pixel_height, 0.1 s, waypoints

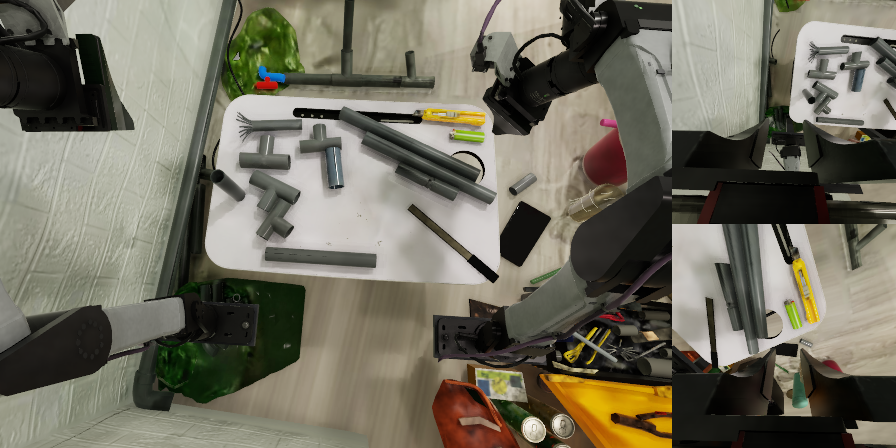R 285 586 325, -37 91 19, 46 1 89, 39. L -319 409 235, 2 88 47, 100 -1 -2, 54. Camera 712, -3 98 22, 100 3 0

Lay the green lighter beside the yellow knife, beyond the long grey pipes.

R503117139502502501501 L105119303500501500501
